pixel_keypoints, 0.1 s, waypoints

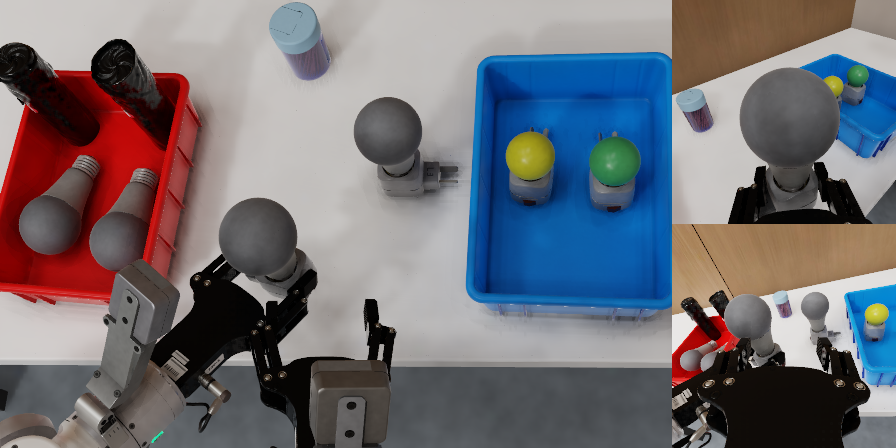R -11 69 709, -5 -76 65, 100 -1 7, 65. L -46 37 814, 65 -62 44, 76 53 -38, 46. Camera 870, -21 -35 -91

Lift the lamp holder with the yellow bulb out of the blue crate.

R617738551553571572644558560 L342614566433481581415467558
